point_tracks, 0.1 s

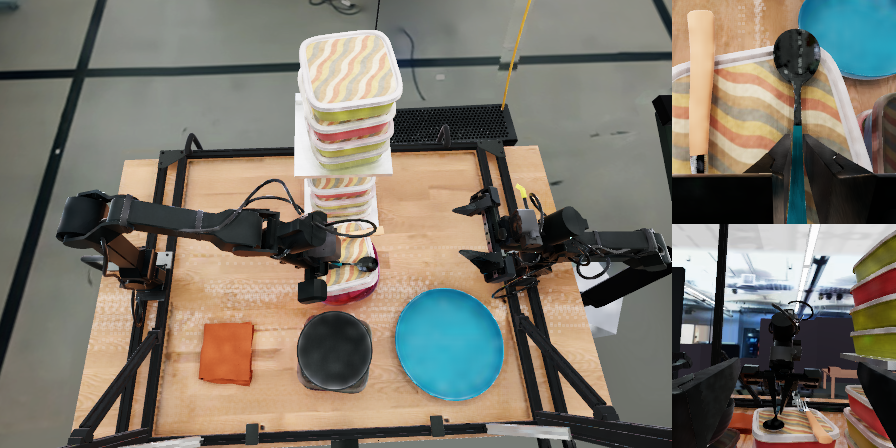R 239 13 730, -94 -10 -34, -3 -93 38, 80. L -3 87 826, 64 30 71, 1 92 -39, 8. Camera 968, 0 -38 -92
0: (509.9, 236.5, 0.771)
1: (465.1, 255.8, 0.711)
2: (456.9, 207.1, 0.749)
10: (294.9, 250.4, 0.741)
11: (334.6, 270.4, 0.821)
12: (334.5, 258.1, 0.832)

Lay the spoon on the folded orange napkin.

0: (509.9, 236.5, 0.771)
1: (465.1, 255.7, 0.711)
2: (456.9, 207.1, 0.749)
10: (293.9, 247.5, 0.726)
11: (334.6, 266.5, 0.806)
12: (334.5, 257.5, 0.814)
